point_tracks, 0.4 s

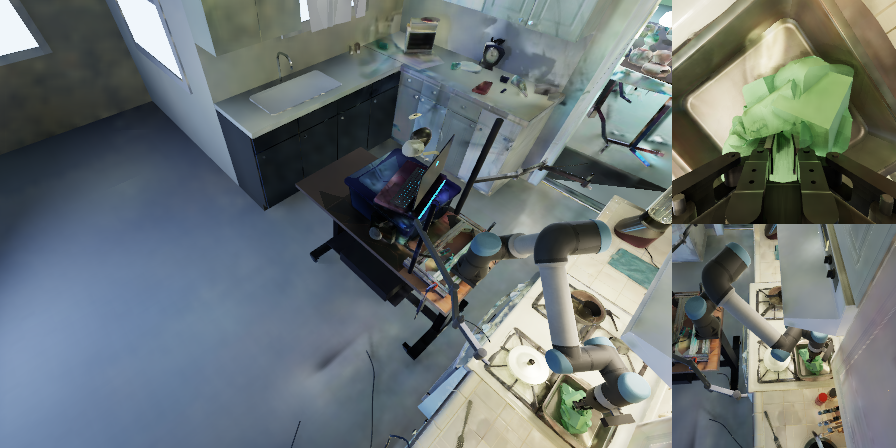R 887 667 1186, 0 64 77, -99 9 -8, 15. Camera 1412, 0 -64 -77
0: (600.0, 399.6, 1.094)
1: (583.9, 406.5, 1.187)
2: (575.0, 407.8, 1.184)

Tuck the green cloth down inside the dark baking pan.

0: (603.0, 397.7, 1.076)
1: (586.6, 405.0, 1.169)
2: (577.3, 405.9, 1.167)
